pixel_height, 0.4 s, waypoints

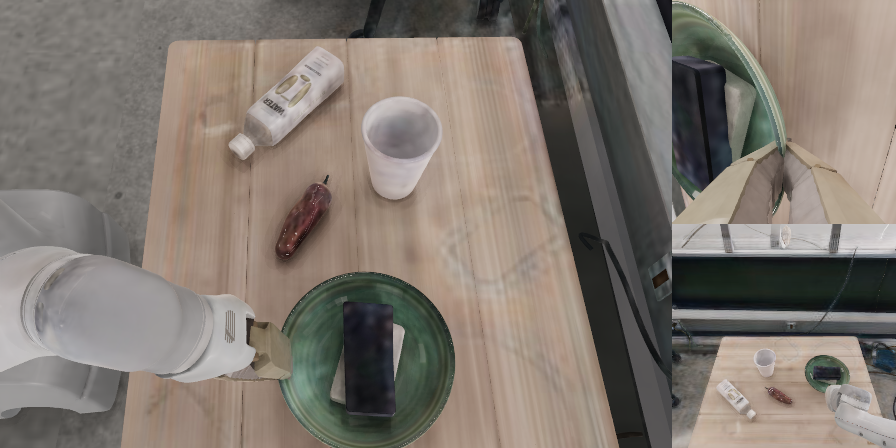R -55 646 153, 56 83 5, -83 56 -5, 8. Camera 731, 0 89 45, 100 0 0

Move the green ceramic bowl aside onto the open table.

R194352067499500500492
